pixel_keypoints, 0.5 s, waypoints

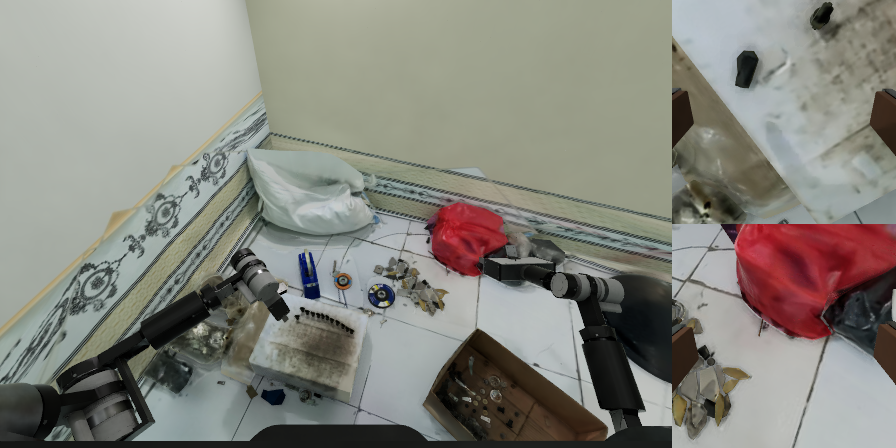R 481 108 964, 1 -7 100, 100 -3 -1, 74. L -175 253 954, 12 59 80, 64 57 -51, 74. Base. Camera 1072, -1 -67 -75

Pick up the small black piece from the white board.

R680566500 L436596562447645546438607553 B500500500
